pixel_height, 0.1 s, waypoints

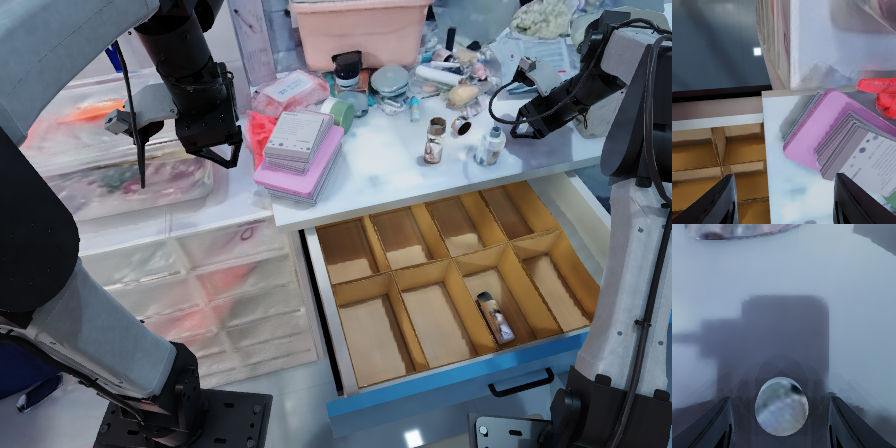R 340 551 628, -29 87 41, 81 0 58, 47. L -164 374 409, 2 99 15, -23 -14 96, 48. Camera 567, -4 80 59, 100 5 0

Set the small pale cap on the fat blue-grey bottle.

R525125019501500500499 L225146194500500500501
